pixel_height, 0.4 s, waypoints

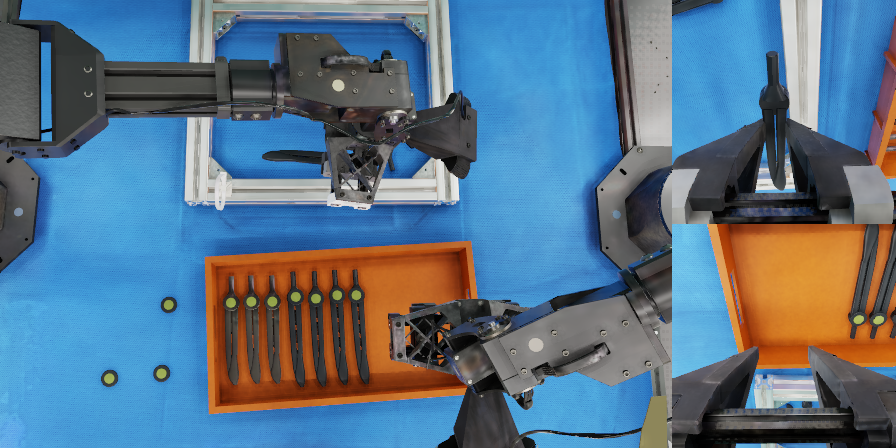R 154 664 17, 1 99 13, -100 1 -4, 38. L 32 694 219, -18 98 1, -6 0 -100, 12. Camera 787, 4 98 19, 100 -4 0

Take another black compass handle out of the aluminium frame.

R448325123500500500499 L332186108500446497488
